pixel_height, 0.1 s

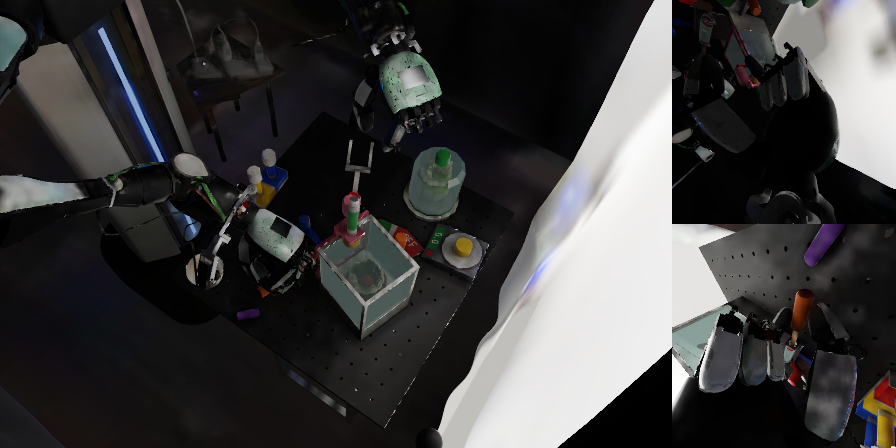R -111 866 374, 11 99 4, -94 9 32, 17, tips 38 97 70, 44 50 72, 24 75 5, 38 75 -8, 53 71 -22. L 72 729 592, -52 77 -37, 58 0 -82, 35, tips 21 -104 76, 22 -42 78, 16 -73 12, 32 -74 0, 49 -73 -10. Camera 902, 0 87 50, 100 0 0

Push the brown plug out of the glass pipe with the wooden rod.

R272272020508492505483t500500500 L378136173500500500505t500500500i500500500
